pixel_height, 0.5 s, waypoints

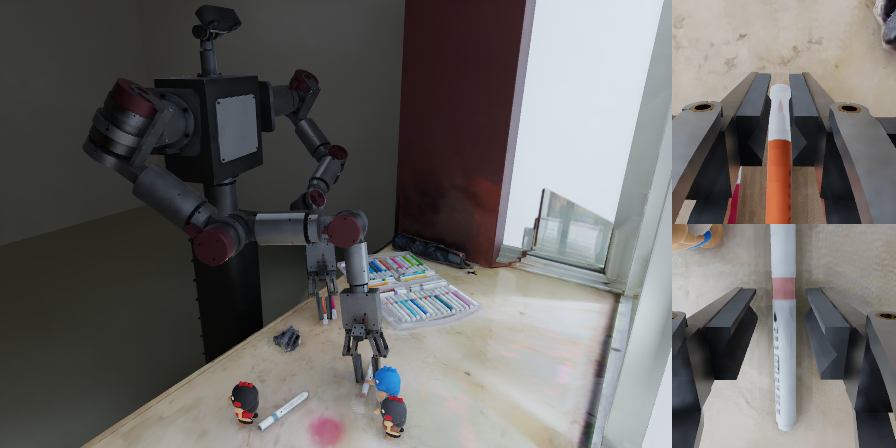R 72 668 834, 10 97 -20, -95 16 28, 28. L -30 661 1084, 9 75 -65, -99 1 -13, 11. Camera 687, 0 34 94, 100 0 0

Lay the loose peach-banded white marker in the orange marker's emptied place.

R368376019500500500472 L325314026500500500514
